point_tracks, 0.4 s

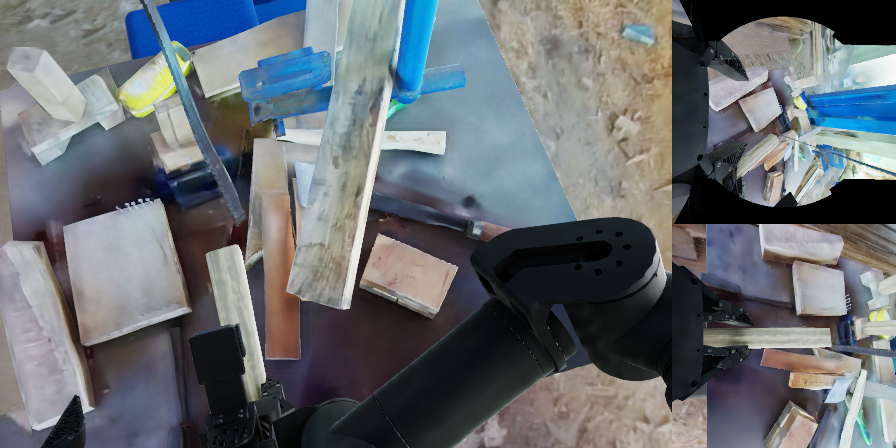R -102 207 745, -14 -4 99, 97 -22 12, 37. L -304 158 613, 15 -54 83, 98 17 -7, 108. Camera 817, 0 -36 -93
0: (253.6, 430.1, 0.626)
1: (230.5, 398.8, 0.741)
2: (275.8, 386.9, 0.748)
10: (-45.2, 486.2, 0.514)
11: (95.4, 392.1, 0.609)
12: (-24.7, 368.0, 0.618)

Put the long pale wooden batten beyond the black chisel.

0: (253.1, 439.0, 0.589)
1: (235.9, 402.2, 0.705)
2: (267.2, 394.0, 0.710)
